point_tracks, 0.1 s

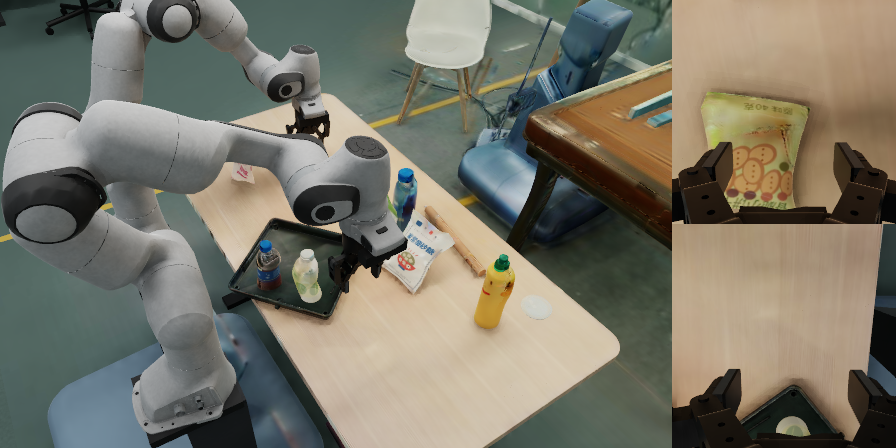R 49 112 1116, 0 72 69, -85 37 -39, 66. L -84 -244 1744, 2 73 69, -95 24 -22, 62. Camera 1121, 0 -72 -69
0: (361.9, 237.2, 1.033)
1: (377.4, 270.4, 1.133)
2: (342.3, 287.8, 1.099)
10: (307.3, 114.4, 1.662)
11: (297.0, 149.8, 1.735)
12: (321.7, 144.5, 1.754)

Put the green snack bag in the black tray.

0: (362.0, 237.4, 1.033)
1: (377.3, 270.6, 1.133)
2: (342.3, 287.9, 1.100)
10: (310.1, 114.9, 1.695)
11: (299.1, 149.1, 1.769)
12: (323.7, 144.8, 1.786)
